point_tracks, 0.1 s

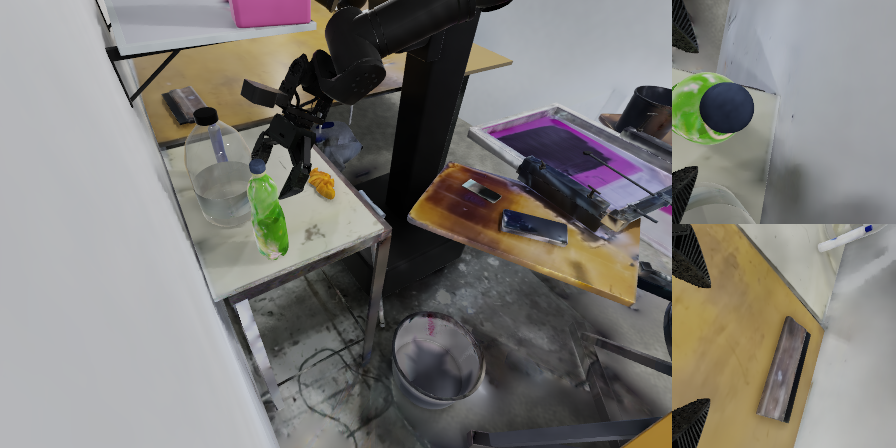R -342 -806 1356, -42 90 -8, -85 -37 39, 95. L -149 -61 711, -45 83 33, -63 -55 54, 95. Camera 645, 0 -70 -71
0: (264.2, -1.8, 1.365)
1: (261.9, 25.6, 1.334)
2: (240.5, 21.7, 1.378)
10: (287.9, 143.5, 0.672)
11: (251.7, 182.1, 0.742)
12: (280.0, 209.7, 0.680)

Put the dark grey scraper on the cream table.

10: (290.5, 139.4, 0.670)
11: (254.1, 178.6, 0.741)
12: (282.7, 205.8, 0.679)
